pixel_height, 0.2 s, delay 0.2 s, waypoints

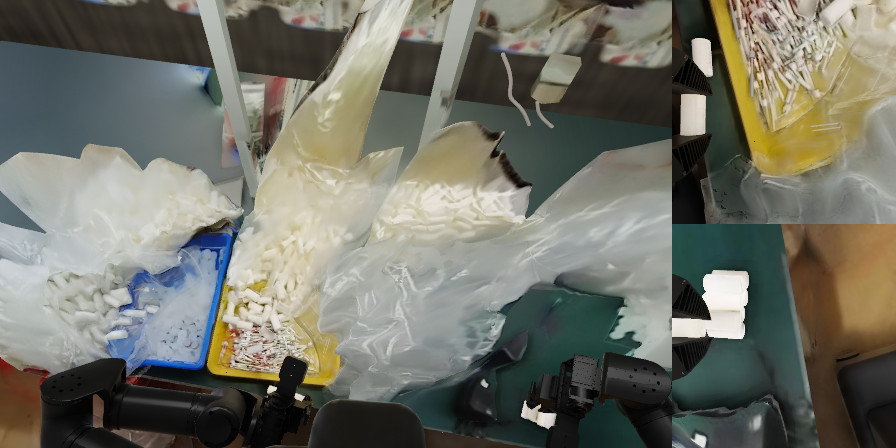R 462 1171 188, 1 100 0, -94 1 35, 13. L -87 1184 203, 15 91 38, 93 0 -36, 32. Camera 1252, 0 87 49, 100 0 0

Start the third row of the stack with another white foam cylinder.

R545410077499506501499 L297398067500500500499
